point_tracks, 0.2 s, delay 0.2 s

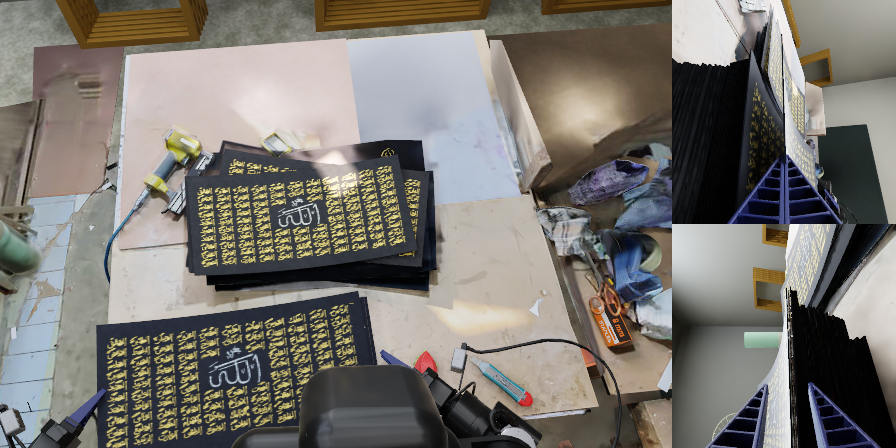R 102 269 1038, -71 -59 38, 14 41 90, 35. L -450 324 967, 46 -70 54, 29 -46 -84, 3. Camera 1201, 0 -40 -92
0: (431.7, 397.5, 0.993)
1: (385.2, 352.8, 1.014)
2: (386.5, 357.6, 1.063)
10: (52.5, 452.9, 0.902)
11: (100.0, 392.3, 0.958)
12: (101.2, 394.5, 0.977)

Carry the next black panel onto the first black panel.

0: (431.4, 397.5, 0.994)
1: (384.9, 352.9, 1.015)
2: (386.2, 357.8, 1.065)
10: (65.3, 450.8, 0.894)
11: (112.9, 390.4, 0.953)
12: (113.6, 392.3, 0.969)
